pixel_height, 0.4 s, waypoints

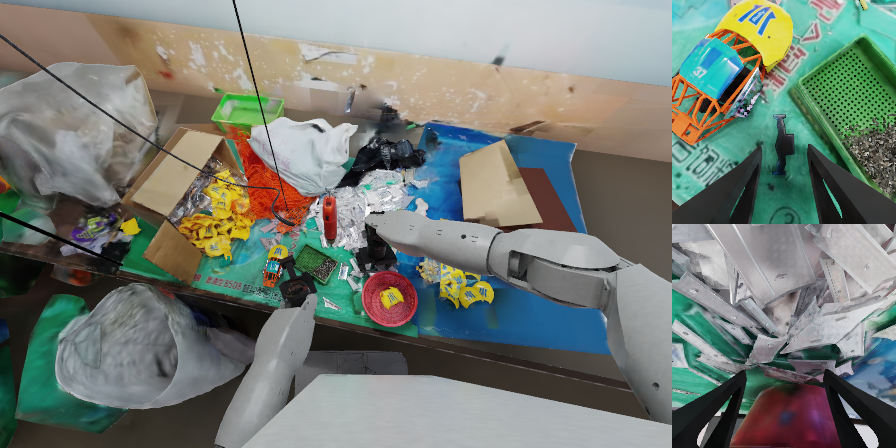R 126 903 268, 6 94 -32, 98 1 21, 78. L -141 905 224, -20 87 46, 92 0 40, 45. Base. Head 0 64. Camera 927, -1 90 44, 100 1 0

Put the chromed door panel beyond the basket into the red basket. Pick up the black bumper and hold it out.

R375271014499499500495 L298284013499499499496 B500500500
